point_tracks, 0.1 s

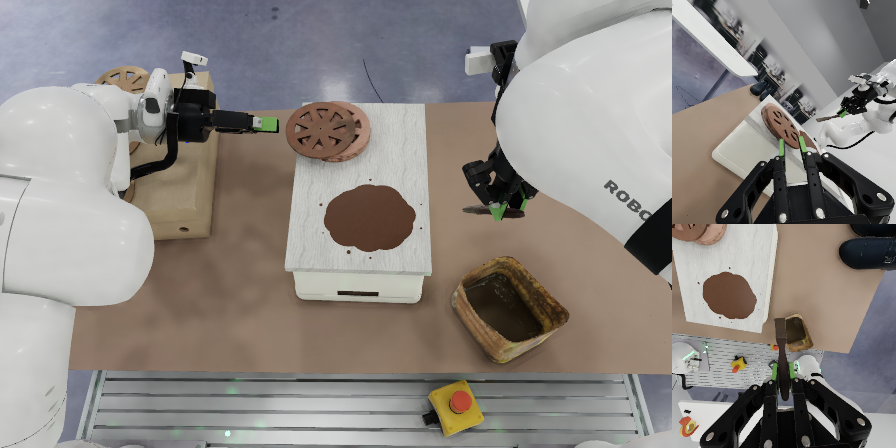R 209 -23 603, 5 53 84, 98 -20 7, 20. L -115 -174 867, 100 5 -1, -1 10 -99, 28. Camera 869, -4 -47 -88
0: (535.3, 138.9, 0.501)
1: (491.1, 208.8, 0.601)
2: (522.3, 202.4, 0.604)
10: (202.7, 121.5, 0.868)
11: (268.6, 123.7, 0.844)
12: (272.6, 126.3, 0.891)

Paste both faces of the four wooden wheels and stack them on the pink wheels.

0: (535.3, 138.9, 0.501)
1: (498.9, 207.2, 0.602)
2: (514.6, 204.0, 0.603)
10: (209.8, 121.8, 0.866)
11: (276.0, 124.6, 0.841)
12: (279.6, 126.9, 0.890)
